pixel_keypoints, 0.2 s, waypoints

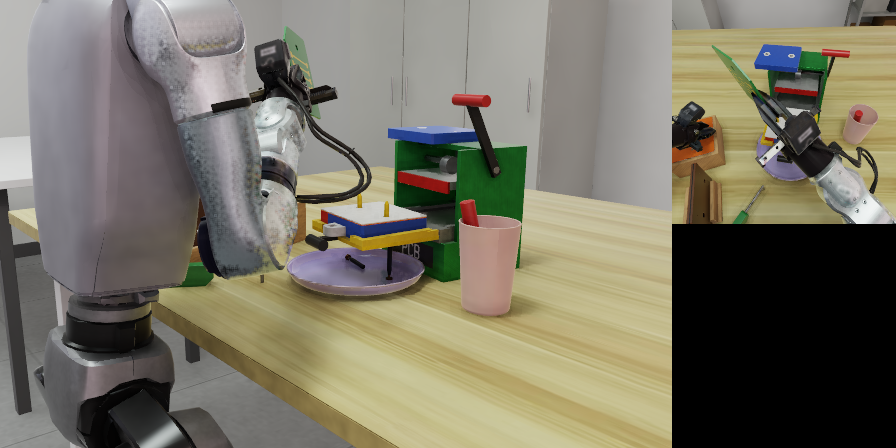R -57 -204 883, 5 -61 79, -95 21 23, 3. L -100 -51 1108, 69 63 35, -15 -34 93, 23. Camera 291, 0 -97 -22

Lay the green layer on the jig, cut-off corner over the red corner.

R449363514466313525456326526 L388382500440449502442461498
